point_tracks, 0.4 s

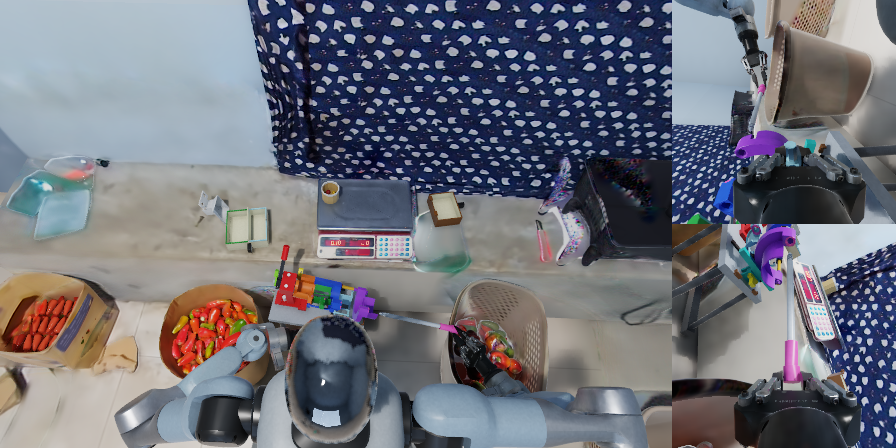R 392 352 1324, -43 -58 69, 21 -81 -55, 24. L 18 349 1338, 95 -9 31, -20 60 77, 17. Camera 1334, 0 -52 -85
0: (479.7, 360.5, 1.241)
1: (452.5, 335.2, 1.336)
2: (457.5, 326.3, 1.312)
10: (306.4, 335.2, 1.301)
11: (340.2, 331.1, 1.352)
12: (342.5, 326.7, 1.324)

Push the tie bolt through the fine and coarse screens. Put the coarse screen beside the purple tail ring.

0: (479.6, 360.5, 1.241)
1: (453.8, 332.8, 1.330)
2: (456.1, 328.8, 1.319)
10: (307.0, 333.2, 1.304)
11: (341.2, 328.1, 1.349)
12: (342.4, 325.7, 1.334)
